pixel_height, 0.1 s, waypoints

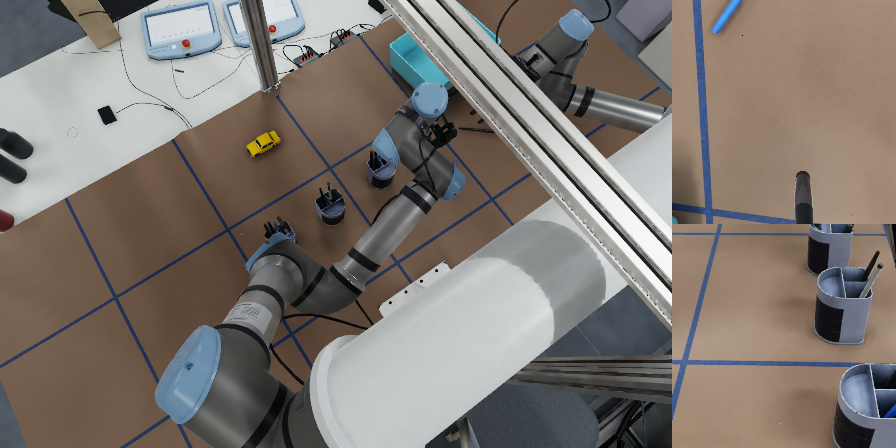R 396 1055 652, -59 71 -39, -55 0 84, 31. L 227 1089 649, 7 93 36, -82 25 -51, 7. Camera 1361, 0 95 30, 100 0 0

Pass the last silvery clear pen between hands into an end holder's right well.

R479116306500499501501 L390123268472500518493
